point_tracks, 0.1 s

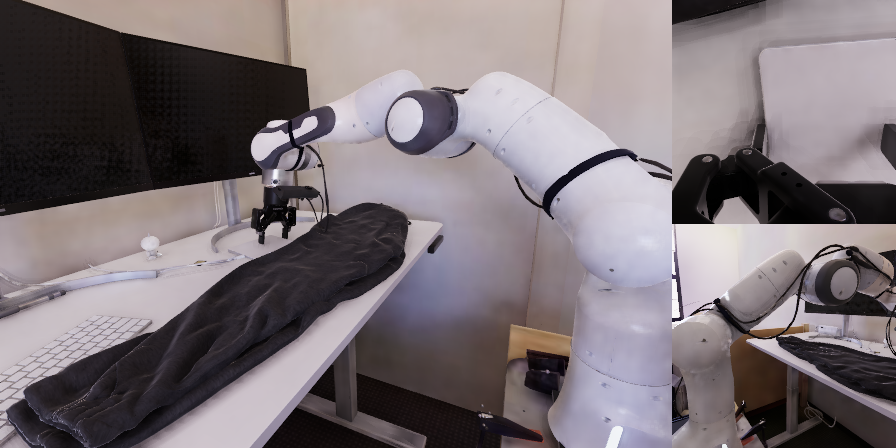R -187 53 980, -10 98 19, -67 8 -74, 83. Camera 297, -4 -97 -25
0: (276.0, 201.9, 0.958)
1: (286.8, 239.7, 1.019)
2: (258.9, 243.7, 0.942)

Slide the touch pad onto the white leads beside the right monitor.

0: (272.7, 203.1, 0.943)
1: (283.7, 241.4, 1.003)
2: (254.9, 245.4, 0.927)
